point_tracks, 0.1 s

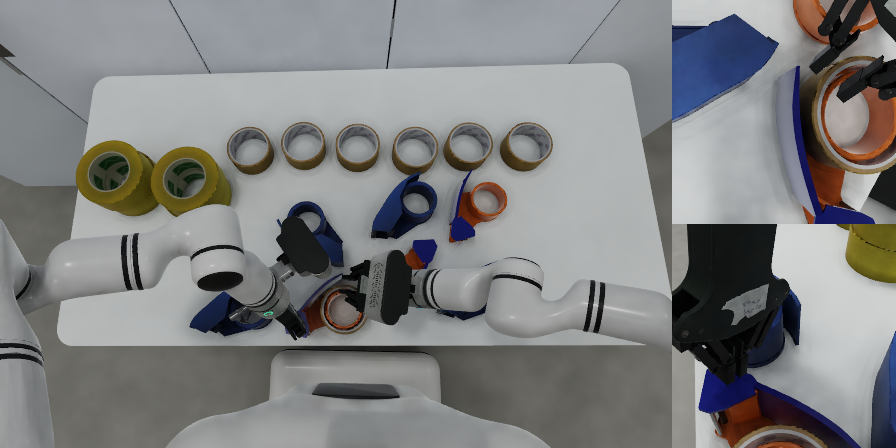R 21 111 777, -60 8 80, 18 -96 23, 15. L -69 170 752, 17 42 89, 55 71 -44, 0. Camera 849, -4 -24 -97
0: (394.4, 287.2, 0.682)
1: (346.1, 294.4, 0.773)
2: (349.3, 275.5, 0.781)
10: (276.4, 302.8, 0.645)
11: (299.6, 325.0, 0.748)
12: (293.8, 315.9, 0.756)

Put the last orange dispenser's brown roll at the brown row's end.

0: (393.4, 288.4, 0.690)
1: (345.7, 295.5, 0.781)
2: (348.9, 276.7, 0.790)
10: (278.6, 305.3, 0.655)
11: (301.4, 327.3, 0.757)
12: (295.6, 318.3, 0.766)
